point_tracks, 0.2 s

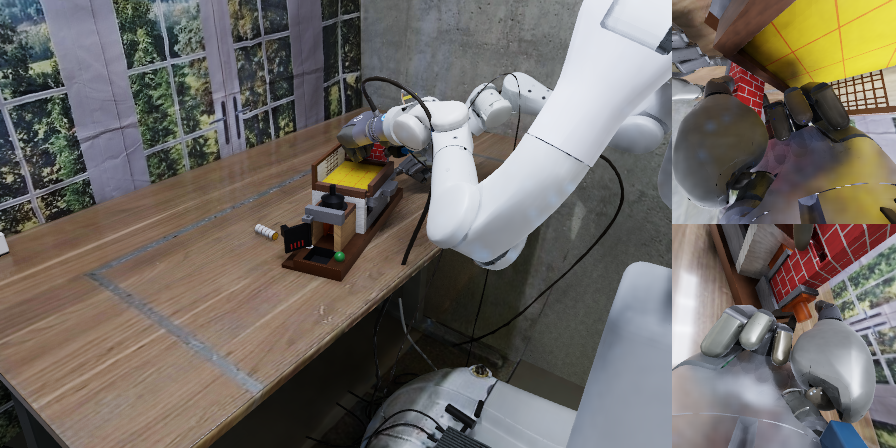R 111 -150 1269, -93 15 -33, 1 -90 -44, 35, tips -71 -137 230, -68 -182 230, -38 -144 129, -10 -143 128, 2 -156 117. L 89 -161 1194, 20 55 82, -92 -19 35, 45, tips -68 136 224, -67 192 224, -30 148 125, -9 148 127, 6 160 114. Camera 550, 0 -88 -48
0: (424.8, 156.9, 1.308)
1: (381.2, 173.0, 1.281)
2: (382.2, 151.6, 1.257)
3: (-0.071, -0.137, 0.230)
4: (-0.068, -0.182, 0.230)
5: (-0.038, -0.144, 0.129)
6: (-0.010, -0.143, 0.128)
7: (0.002, -0.156, 0.117)
10: (367.0, 116.5, 1.096)
11: (361.4, 151.8, 1.206)
12: (388.2, 155.8, 1.183)
13: (-0.068, 0.136, 0.224)
14: (-0.067, 0.192, 0.224)
15: (-0.030, 0.148, 0.125)
16: (-0.009, 0.148, 0.127)
17: (0.006, 0.160, 0.114)

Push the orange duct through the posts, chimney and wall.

0: (424.8, 156.8, 1.308)
1: (381.2, 173.5, 1.282)
2: (382.2, 151.0, 1.256)
3: (-0.071, -0.138, 0.230)
10: (366.9, 116.5, 1.096)
11: (358.8, 151.4, 1.208)
12: (390.7, 156.2, 1.181)
13: (-0.070, 0.132, 0.224)
14: (-0.069, 0.197, 0.225)
